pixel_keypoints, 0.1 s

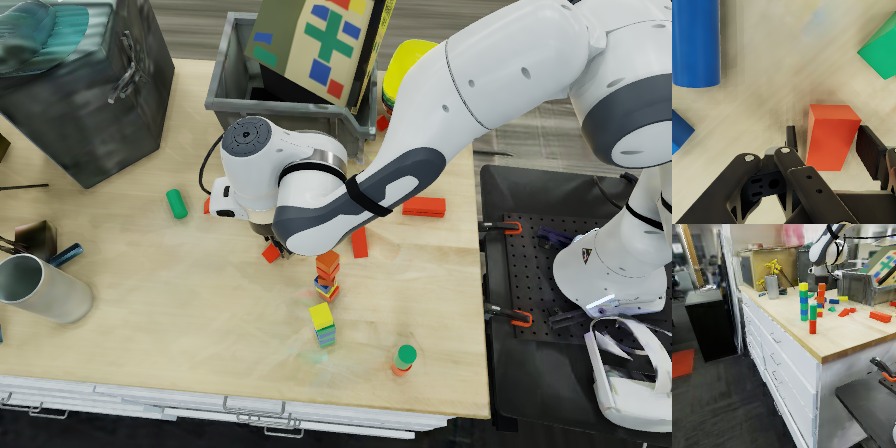R -119 41 884, 0 46 89, 67 66 -34, 49. Camera 824, 0 -46 -89

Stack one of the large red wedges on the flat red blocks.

R435489500434515499453545501
